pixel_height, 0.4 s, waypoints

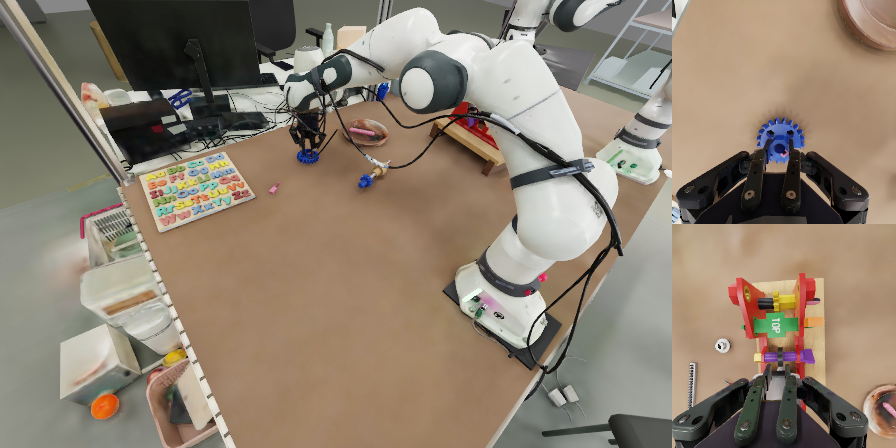R 644 450 1082, 6 100 -4, -86 3 -51, 25. L -64 637 900, 0 100 -1, 97 0 -25, 31. Camera 669, 5 76 65, 100 -7 0

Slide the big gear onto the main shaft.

R493094220500500500499 L308152032501501500469
